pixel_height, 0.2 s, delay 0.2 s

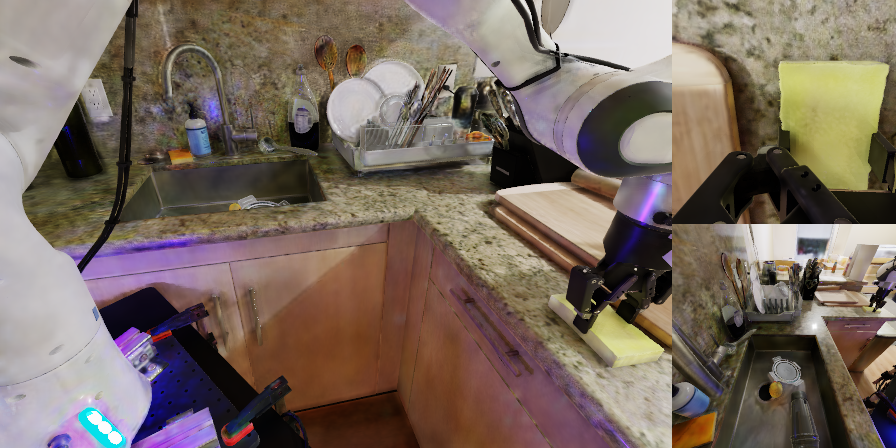R 365 349 333, 0 100 0, -99 0 -13, 58. Camera 366, -1 49 87, 100 1 0

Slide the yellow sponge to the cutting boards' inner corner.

R589311019500499500459
